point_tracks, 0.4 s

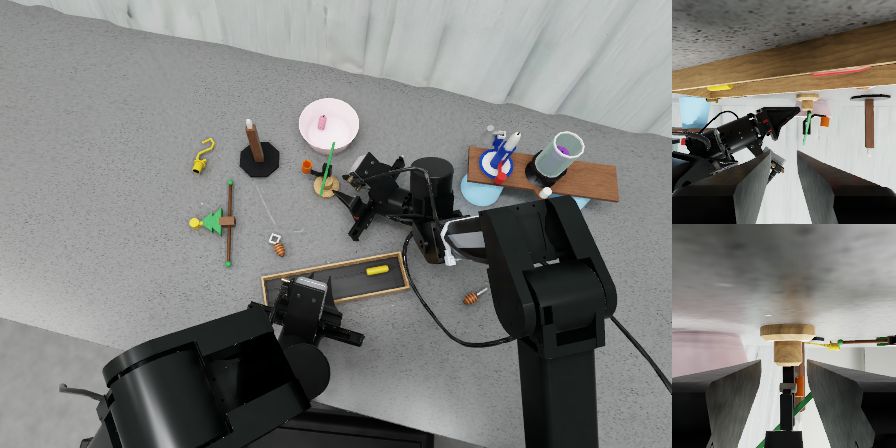R 13 -68 786, -79 -31 54, -53 79 -32, 34. L -25 90 667, 26 -71 65, -96 -26 10, 24. Camera 743, 2 -36 -93
0: (400.2, 205.5, 0.722)
1: (351.0, 175.7, 0.795)
2: (335.6, 197.9, 0.778)
10: (295.2, 352.3, 0.589)
11: (306.5, 278.3, 0.669)
12: (333.4, 286.0, 0.665)

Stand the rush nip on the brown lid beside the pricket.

0: (399.7, 207.1, 0.724)
1: (350.1, 177.5, 0.797)
2: (334.8, 200.4, 0.779)
10: (295.1, 352.3, 0.589)
11: (306.6, 278.4, 0.670)
12: (333.3, 286.1, 0.666)
